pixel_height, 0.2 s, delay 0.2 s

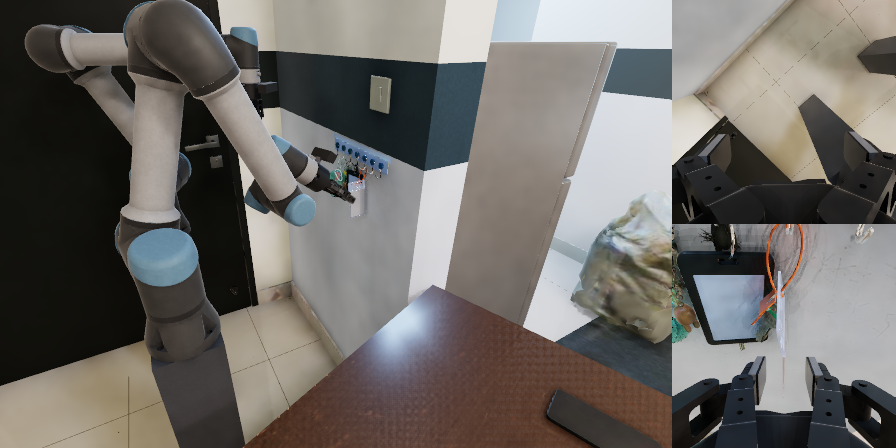R 32 427 983, 68 63 37, 54 -9 -84, 32. L -275 272 1154, -2 100 -2, -23 -2 -97, 85. Camera 645, 0 47 88, 100 0 0

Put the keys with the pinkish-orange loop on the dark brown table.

R349199210501500500501 L252133373
